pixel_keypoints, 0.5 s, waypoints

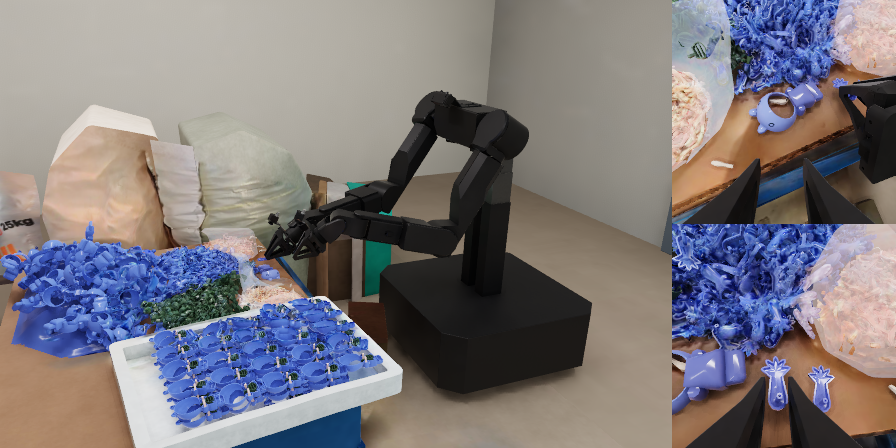R -218 101 1912, -77 63 -3, -31 -34 89, 17. L -120 93 1815, -77 60 23, 0 -36 93, 32. Camera 811, 0 -94 -34

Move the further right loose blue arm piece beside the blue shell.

R463517503436556508435552501 L491510500462541498461549502
